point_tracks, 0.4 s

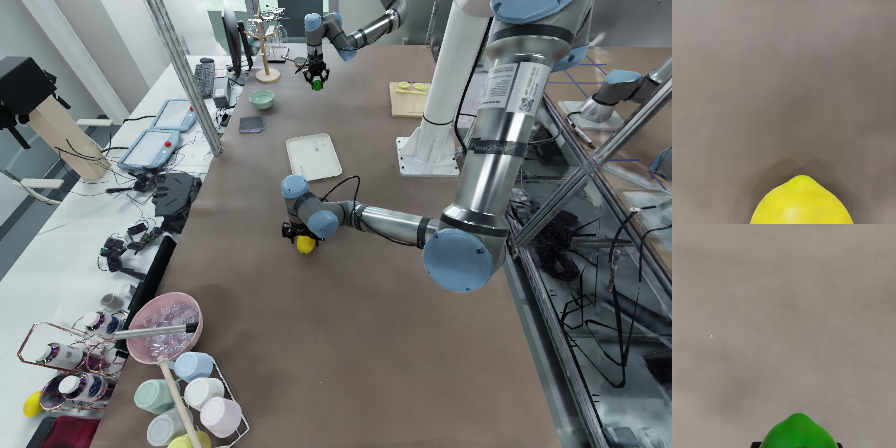R -102 -742 1541, 1 58 82, -99 12 -7, 50. L -112 70 1053, 1 57 82, 99 9 -7, 88. Camera 922, -1 -58 -81
0: (315.7, 63.7, 1.443)
1: (323.6, 86.2, 1.544)
2: (310.8, 87.3, 1.538)
10: (302.1, 224.2, 0.955)
11: (320.0, 244.2, 1.049)
12: (291.3, 241.5, 1.057)

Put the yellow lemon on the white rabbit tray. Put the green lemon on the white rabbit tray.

0: (315.7, 63.7, 1.443)
1: (319.9, 86.5, 1.542)
2: (314.5, 87.0, 1.540)
10: (302.2, 224.3, 0.955)
11: (314.4, 243.9, 1.051)
12: (296.8, 242.3, 1.055)
